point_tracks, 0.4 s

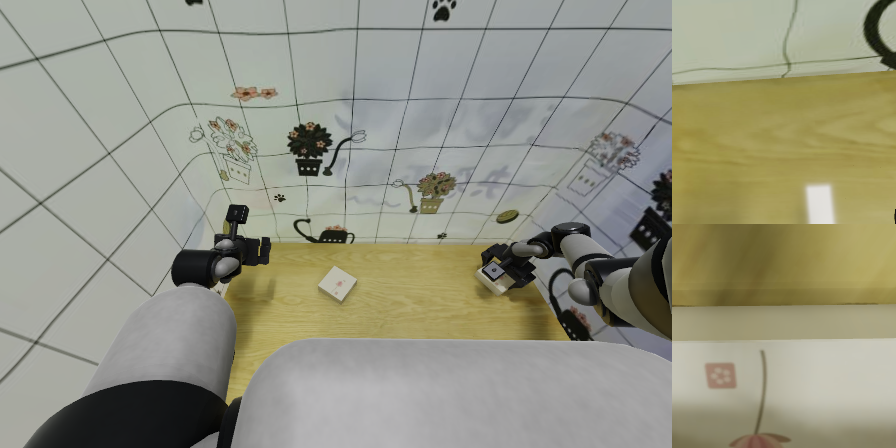R 515 164 754, 0 69 73, -48 -64 60, 88. L -227 57 648, 8 -7 99, 99 7 -8, 89. Base. Camera 687, 0 -69 -72
0: (518.9, 252.9, 0.667)
1: (513.8, 289.1, 0.721)
2: (483.3, 262.9, 0.787)
10: (229.8, 253.6, 0.529)
11: (272.3, 246.5, 0.644)
12: (233.7, 243.5, 0.653)
base: (0.000, 0.000, 0.000)

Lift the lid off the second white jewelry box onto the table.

0: (517.9, 253.4, 0.668)
1: (512.9, 289.3, 0.722)
2: (483.2, 264.0, 0.787)
10: (229.6, 253.2, 0.528)
11: (272.2, 246.1, 0.643)
12: (233.6, 243.1, 0.652)
